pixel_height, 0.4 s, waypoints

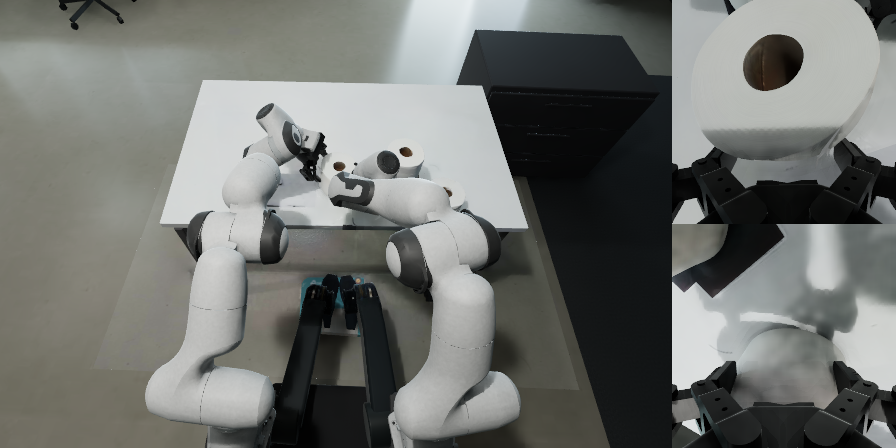R 78 1038 835, -25 85 46, -57 25 -78, 84. L -20 1033 894, 53 85 5, -32 26 -91, 85. Camera 1096, 2 84 54, 100 -2 0

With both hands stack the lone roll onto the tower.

R347176091501499503499 L328167095498502498500
